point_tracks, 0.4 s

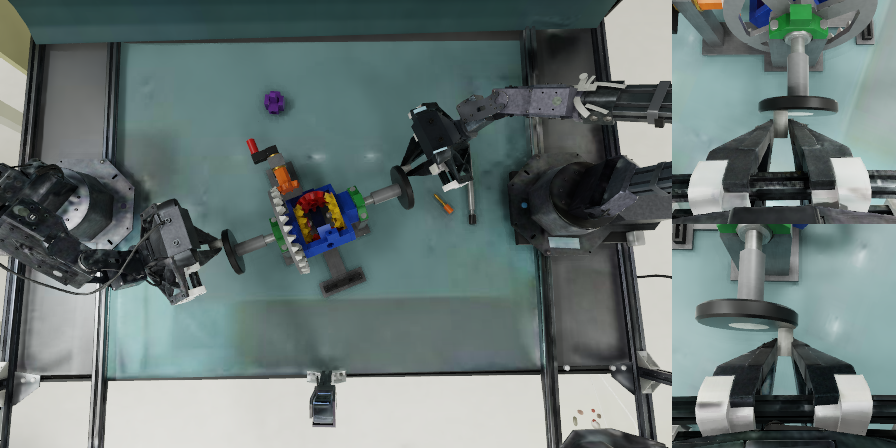R 134 -104 739, -56 36 74, -40 -91 14, 12. L -208 37 676, 53 -9 84, 39 91 -14, 12. Camera 797, 2 -16 -99
0: (460.2, 133.2, 0.649)
1: (412.3, 175.2, 0.736)
2: (405.0, 159.9, 0.741)
10: (147.1, 257.5, 0.575)
11: (216.1, 254.6, 0.674)
12: (209.7, 237.4, 0.679)

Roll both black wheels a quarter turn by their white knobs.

0: (461.0, 130.8, 0.646)
1: (411.8, 172.3, 0.733)
2: (405.0, 157.7, 0.737)
10: (145.4, 260.1, 0.574)
11: (214.4, 256.4, 0.674)
12: (208.8, 240.6, 0.678)
